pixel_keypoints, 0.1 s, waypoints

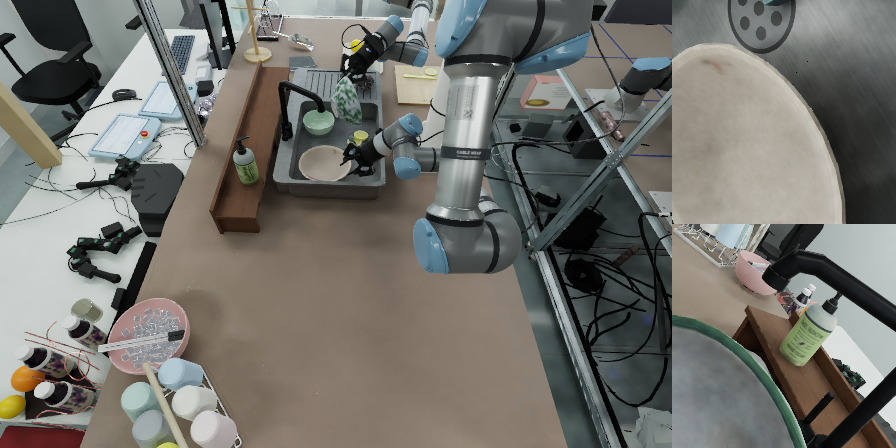R 19 -536 1293, -68 73 -8, -71 -68 -21, 7. L 40 -206 1265, -63 31 71, 61 77 20, 42. Camera 1003, 1 -58 -81

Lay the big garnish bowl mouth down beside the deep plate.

R526256500507291499504287501 L536388496512425465504397478
